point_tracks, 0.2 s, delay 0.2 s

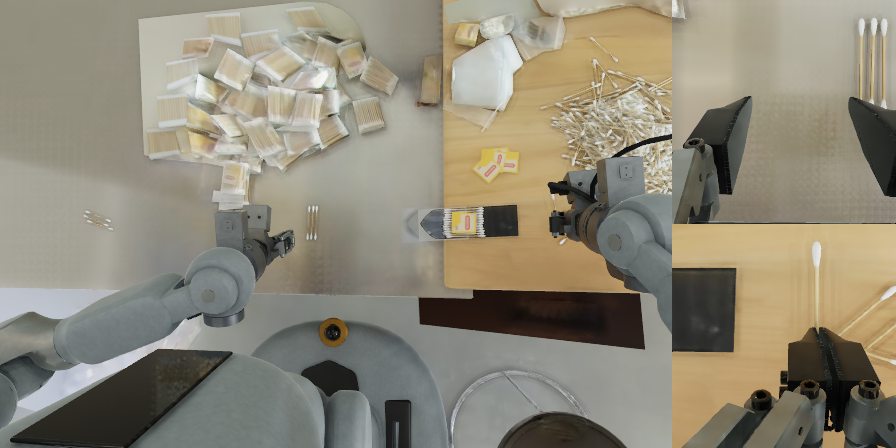R 389 -10 762, 16 -7 99, 99 -6 -16, 4. L -119 17 887, 16 -23 96, 99 -1 -16, 55. Camera 850, -17 -23 -96
0: (586.6, 223.5, 0.643)
1: (551.2, 218.8, 0.764)
2: (565.6, 218.1, 0.760)
10: (258.4, 249.0, 0.772)
11: (295.5, 232.4, 0.881)
12: (260.2, 232.5, 0.894)

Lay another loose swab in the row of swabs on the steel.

0: (543.4, 226.9, 0.652)
1: (515.3, 220.1, 0.772)
2: (528.1, 219.4, 0.769)
10: (222.4, 248.0, 0.770)
11: (266.2, 231.5, 0.878)
12: (228.0, 231.7, 0.892)
